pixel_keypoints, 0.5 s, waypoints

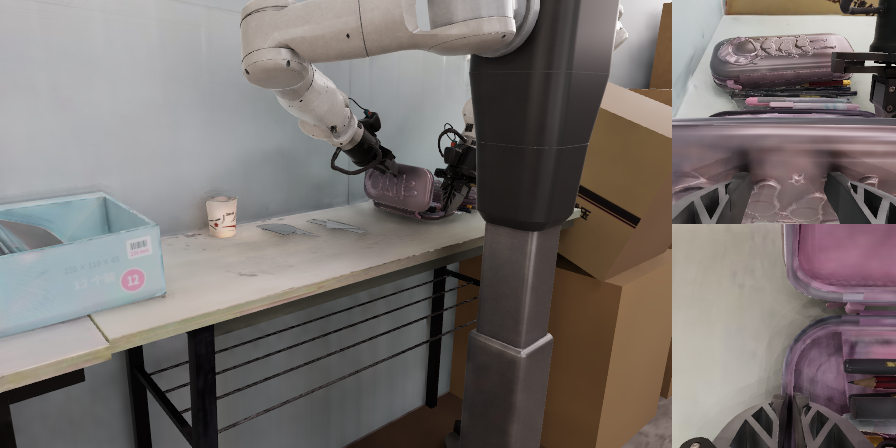R 270 -31 1238, -40 92 -8, -63 -21 75, 4. L 126 -125 1247, 63 43 64, 63 21 -75, 40. Camera 315, 1 -97 -26

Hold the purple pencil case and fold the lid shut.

R630413501614481503608479499 L532380517570422514551416518
